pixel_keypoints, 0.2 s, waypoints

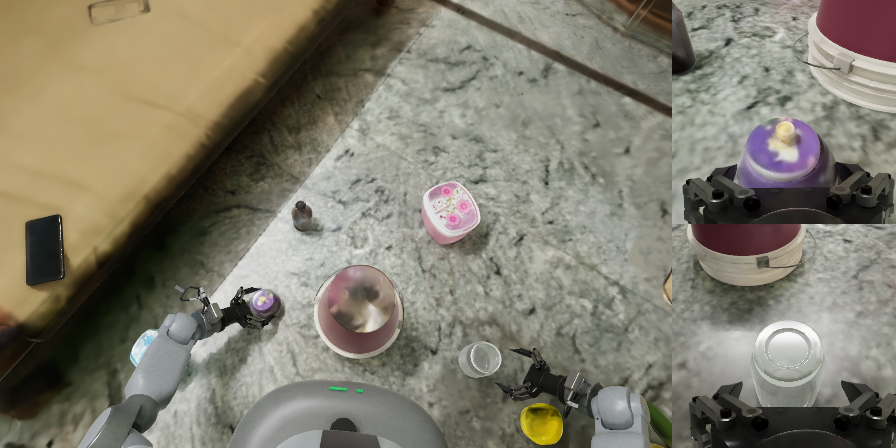R 443 377 1201, -53 -5 85, 56 -77 30, 97. L -207 240 1378, 66 -13 74, 51 80 -32, 96. Camera 1391, 0 -37 -93

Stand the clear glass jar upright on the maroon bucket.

R694728524645734522664679522 L400633500442644499423591501
